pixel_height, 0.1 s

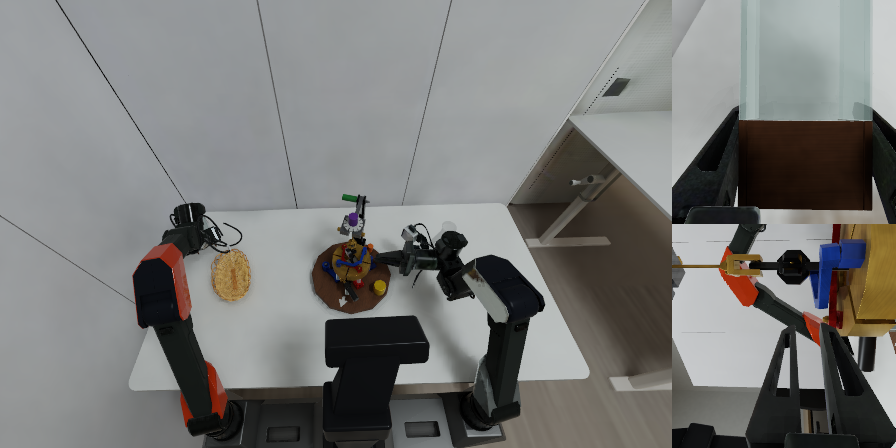R 103 683 414, -100 0 6, 0 100 0, 14. L -453 774 541, -31 80 52, 86 -1 51, 60. Camera 831, -2 79 62, 100 2 0

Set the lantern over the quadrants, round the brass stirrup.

R379259152504501498511 L204241067500500501459
